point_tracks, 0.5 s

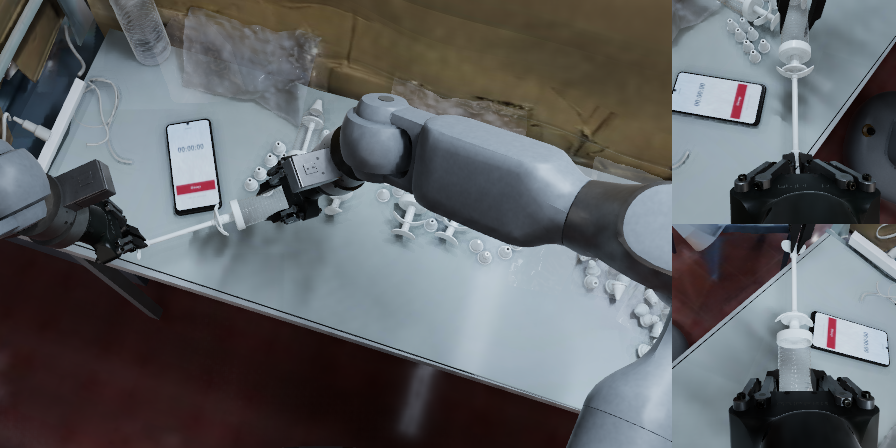R -107 -26 1051, -55 24 80, -34 -94 5, 35. L -280 28 1018, 27 21 94, 35 89 -30, 6. Camera 1063, 0 -32 -95
0: (305.9, 183.8, 0.956)
1: (270.7, 223.9, 1.050)
2: (258.4, 189.3, 1.053)
10: (94.9, 226.4, 0.905)
11: (146.2, 251.1, 1.014)
12: (141.4, 235.2, 1.021)

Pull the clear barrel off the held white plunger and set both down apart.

0: (316.8, 179.8, 0.957)
1: (276.9, 208.9, 1.053)
2: (272.5, 196.4, 1.054)
10: (86.9, 229.2, 0.903)
11: (138.7, 251.9, 1.013)
12: (135.0, 239.6, 1.019)
